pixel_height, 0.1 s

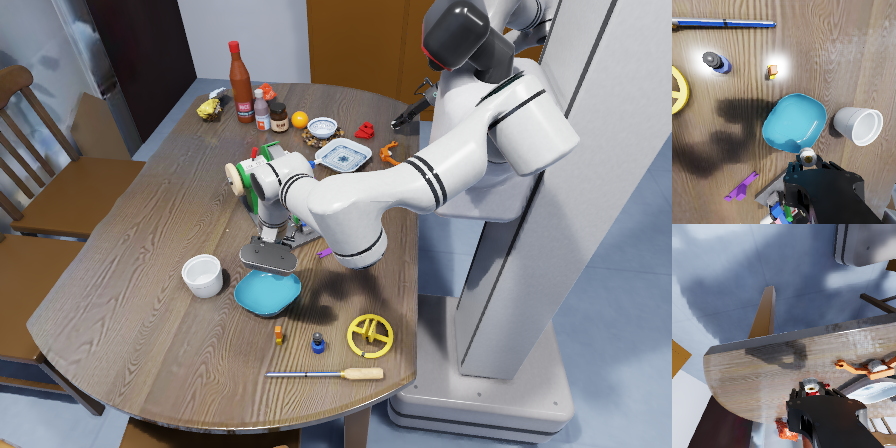R 196 759 1227, -66 72 19, -32 -5 -95, 29. L -156 716 611, -19 93 30, -97 -23 12, 29. Camera 807, -1 71 70, 100 1 0

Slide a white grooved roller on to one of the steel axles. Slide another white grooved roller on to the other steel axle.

R397122048500500500471 L272244097509526525471
